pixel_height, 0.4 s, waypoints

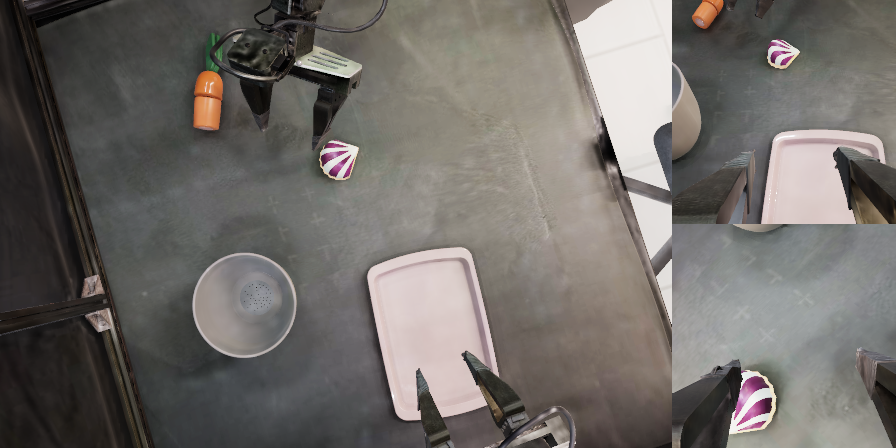R -61 665 154, -15 65 -75, -89 24 38, 65. L 110 552 -121, -30 51 81, 95 7 31, 46. Camera 745, 0 100 6, 100 0 0

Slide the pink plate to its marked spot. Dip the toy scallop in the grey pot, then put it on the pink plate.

R336130062504494525500 L417361135444502485499
